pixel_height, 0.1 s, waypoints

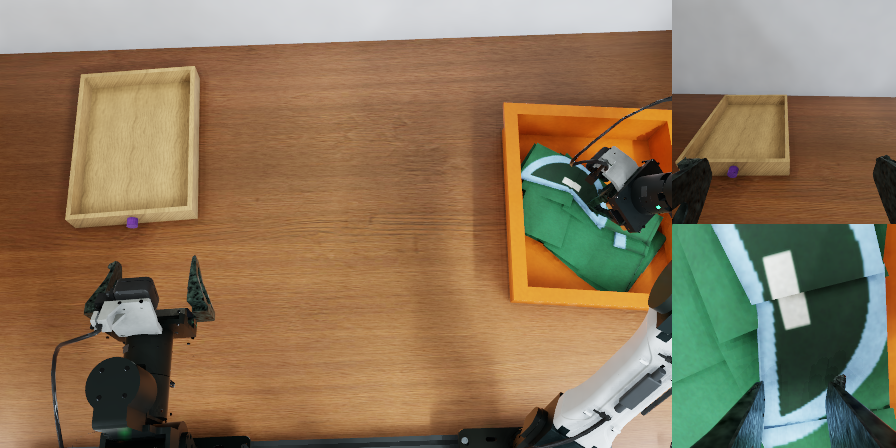R 413 846 373, -34 89 30, 72 5 69, 29. L -251 711 221, -5 8 100, 100 -3 6, 101. Camera 903, -2 93 37, 100 2 0

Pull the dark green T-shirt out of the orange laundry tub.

R593208044497501502498 L156268192
